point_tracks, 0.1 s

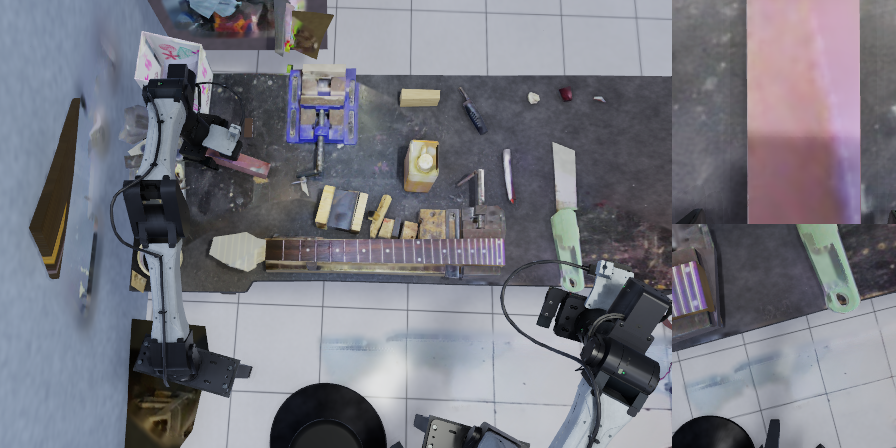R 402 135 1011, 12 -22 97, 96 26 -6, 98. L -264 -160 1384, 33 37 87, -33 91 -25, 64. Camera 1333, 0 -25 -97
0: (600.0, 333.7, 0.895)
1: (543.6, 295.4, 1.015)
2: (613.9, 314.8, 1.007)
10: (191.0, 126.9, 1.280)
11: (212.5, 170.0, 1.374)
12: (226.6, 137.4, 1.395)

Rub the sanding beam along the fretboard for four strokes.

0: (600.1, 333.7, 0.895)
1: (543.6, 295.4, 1.014)
2: (614.0, 314.8, 1.007)
10: (189.8, 127.4, 1.279)
11: (211.5, 170.3, 1.373)
12: (225.3, 137.9, 1.394)
